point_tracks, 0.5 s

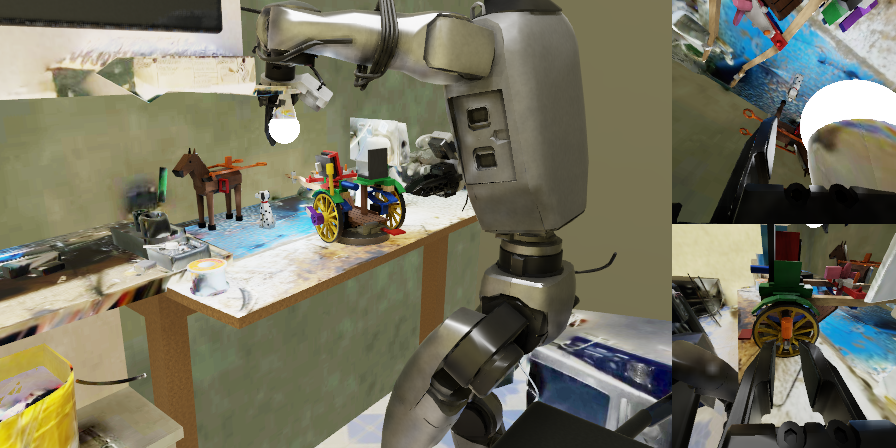R 142 -62 1013, -84 29 -46, -53 -22 82, 21. L -104 -153 948, -12 85 51, -18 49 -85, 32. Camera 302, 0 -96 -29
0: (459.9, 174.4, 1.069)
1: (419.7, 192.4, 0.996)
2: (405.5, 188.6, 1.029)
10: (280.6, 66.8, 0.887)
11: (271.8, 141.3, 0.926)
12: (280.2, 130.7, 0.971)

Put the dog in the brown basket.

0: (459.9, 174.4, 1.069)
1: (419.8, 192.5, 0.996)
2: (405.5, 188.6, 1.030)
10: (277.3, 79.8, 0.909)
11: (262.9, 151.3, 0.944)
12: (275.8, 142.9, 0.988)
